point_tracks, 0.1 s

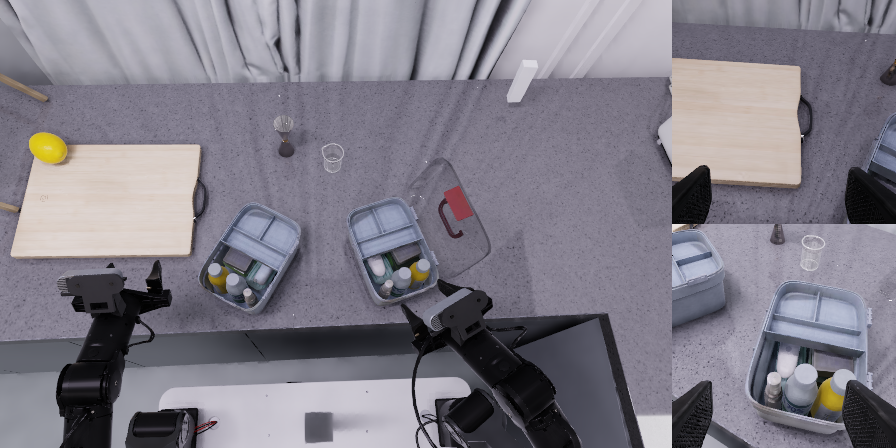R 149 126 803, -47 -42 78, 84 -49 23, 70. L -337 76 805, -7 -61 79, 100 -5 5, 69. Camera 1013, 4 -38 -92
0: (474.9, 343.7, 0.710)
1: (403.7, 313.7, 0.792)
2: (446.4, 285.3, 0.813)
10: (113.3, 324.6, 0.710)
11: (161.6, 267.9, 0.808)
12: (107.2, 270.8, 0.803)

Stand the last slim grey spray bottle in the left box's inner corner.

0: (475.4, 337.3, 0.701)
1: (402.8, 301.9, 0.777)
2: (447.3, 274.5, 0.798)
10: (112.9, 324.8, 0.710)
11: (161.0, 268.0, 0.808)
12: (106.3, 271.0, 0.803)
